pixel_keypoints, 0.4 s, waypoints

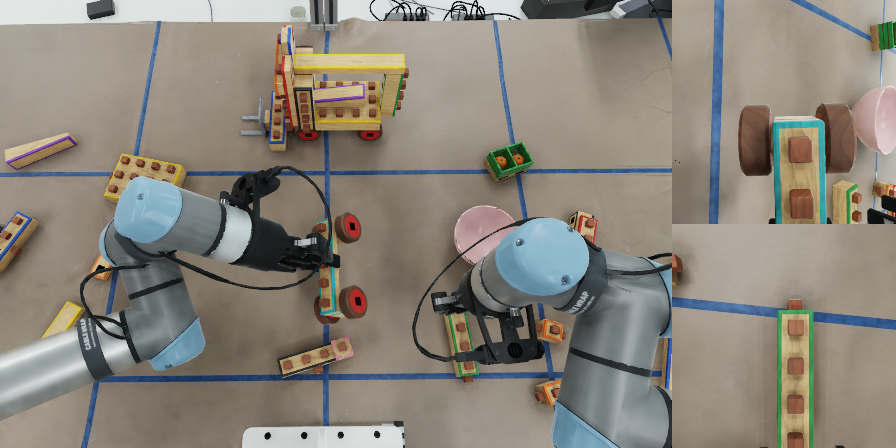R 211 139 724, 0 35 94, -99 11 -4, 48. L -16 64 715, 70 27 66, 71 -27 -64, 32. Camera 805, 0 -35 -94

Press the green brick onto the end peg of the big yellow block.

R640620572637635561603641562 L408533495465545537456554501
